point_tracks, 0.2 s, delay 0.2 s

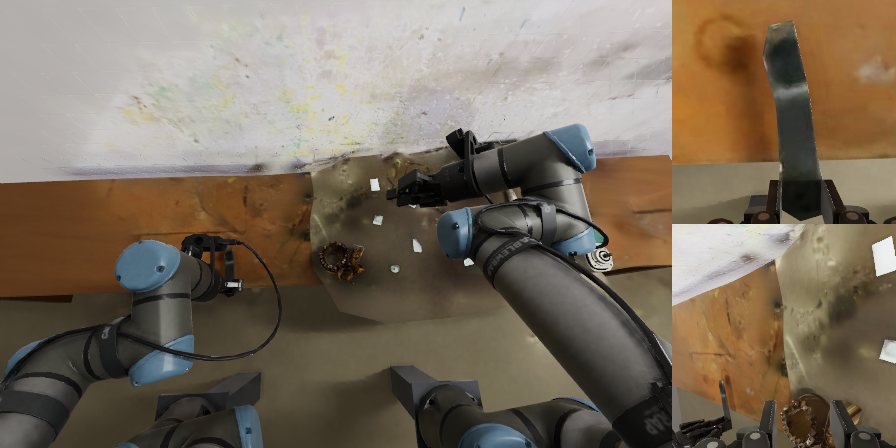R 137 -59 605, -71 16 69, 70 31 65, 39. L -274 164 672, 1 33 95, 100 -1 0, 29. Camera 736, 1 -33 -95
0: (449.5, 184.0, 0.523)
1: (389.1, 193.1, 0.586)
2: (403.4, 202.7, 0.624)
10: (204.7, 283.5, 0.559)
11: (236.9, 288.9, 0.672)
12: (217.5, 289.1, 0.672)

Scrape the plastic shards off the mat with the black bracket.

0: (449.6, 184.0, 0.523)
1: (389.2, 193.2, 0.586)
2: (403.5, 202.8, 0.624)
10: (211.2, 273.0, 0.560)
11: (238.9, 280.2, 0.672)
12: (231.5, 278.6, 0.675)
